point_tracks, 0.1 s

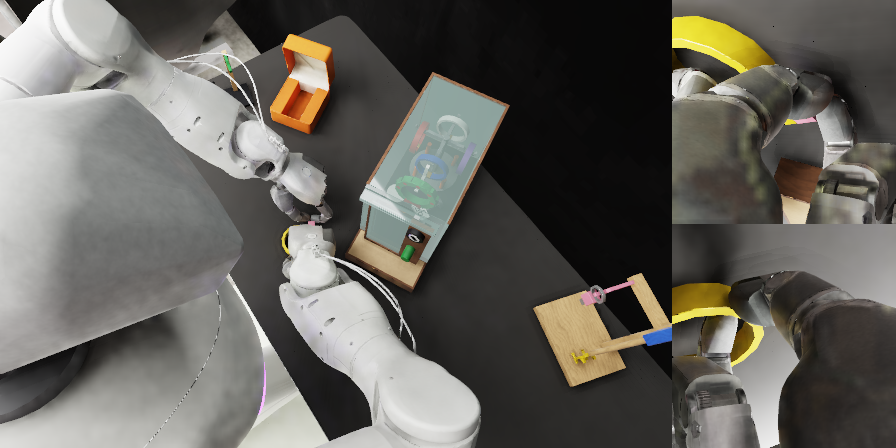R -92 60 988, -24 28 93, -36 86 -35, 2, tips -42 -86 188, -40 -95 188, -23 -75 100, -5 -78 94, 15 -85 83. L -52 -5 1018, 4 61 79, 99 -15 6, 0, tips -34 93 187, -35 98 186, -17 76 102, 2 79 96, 21 80 84. Camera 948, 0 -37 -93
0: (301.7, 238.6, 0.876)
1: (293.6, 248.4, 0.992)
2: (289.3, 258.1, 0.984)
3: (-0.042, -0.086, 0.188)
4: (-0.040, -0.095, 0.188)
5: (-0.023, -0.075, 0.100)
6: (-0.005, -0.078, 0.094)
7: (0.015, -0.085, 0.083)
10: (306.0, 183.0, 0.923)
11: (316.0, 220.8, 1.018)
12: (306.7, 222.1, 1.017)
13: (-0.034, 0.093, 0.187)
14: (-0.035, 0.098, 0.186)
15: (-0.017, 0.076, 0.102)
16: (0.002, 0.079, 0.096)
17: (0.021, 0.080, 0.084)

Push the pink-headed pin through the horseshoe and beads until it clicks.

0: (301.9, 238.4, 0.876)
1: (293.5, 248.8, 0.991)
2: (289.7, 257.4, 0.984)
10: (303.4, 178.7, 0.914)
11: (313.5, 217.3, 1.009)
12: (304.1, 218.6, 1.008)
